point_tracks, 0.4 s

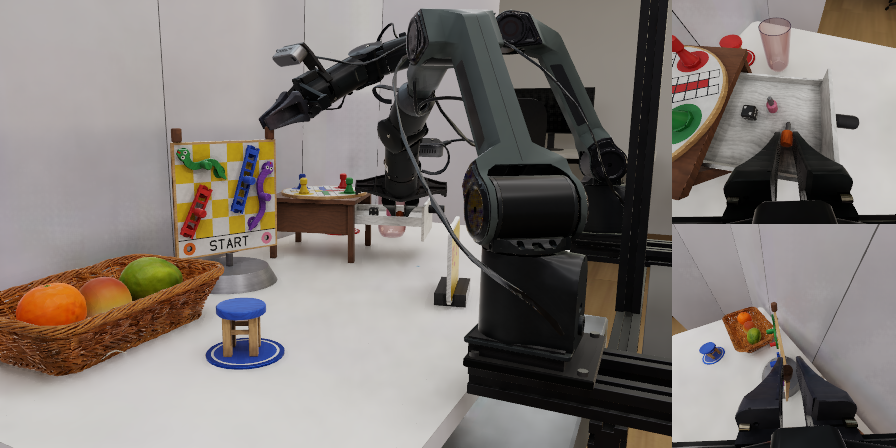R -113 -176 1052, -77 53 -35, -51 -17 85, 16. L 122 -24 1174, 7 58 81, 99 3 -11, 15. Camera 282, 0 -98 -18
0: (324.5, 88.9, 1.095)
1: (274.1, 120.9, 1.037)
2: (265.3, 120.3, 1.067)
10: (401.3, 170.0, 1.077)
11: (409.4, 211.7, 1.172)
12: (391.0, 211.1, 1.176)

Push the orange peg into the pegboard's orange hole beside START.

0: (324.0, 92.9, 1.096)
1: (272.6, 126.2, 1.044)
2: (267.7, 125.9, 1.061)
10: (401.5, 157.0, 1.072)
11: (405.7, 199.8, 1.168)
12: (395.1, 199.5, 1.170)
